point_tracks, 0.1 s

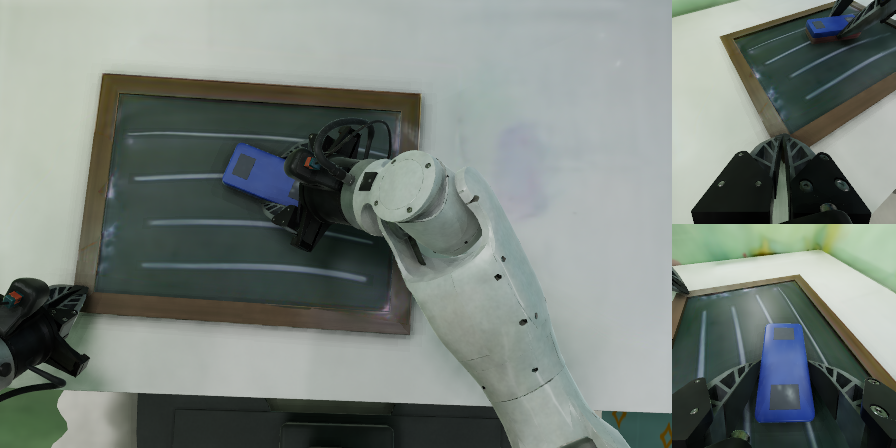R -64 -49 961, -65 -13 75, 38 -91 18, 57. L -304 85 937, 33 -32 89, 82 56 -10, 0. Camera 960, 0 -19 -98
0: (349.1, 193.1, 0.871)
1: (270.7, 212.2, 0.954)
2: (295.6, 155.0, 0.967)
10: (5.8, 341.9, 0.831)
11: (83.8, 300.9, 0.936)
12: (70.4, 291.2, 0.938)

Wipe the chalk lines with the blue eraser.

0: (322.6, 190.2, 0.870)
1: (253.2, 194.3, 0.957)
2: (265.1, 167.3, 0.964)
10: (6.3, 343.6, 0.832)
11: (84.1, 303.6, 0.938)
12: (70.8, 293.9, 0.941)
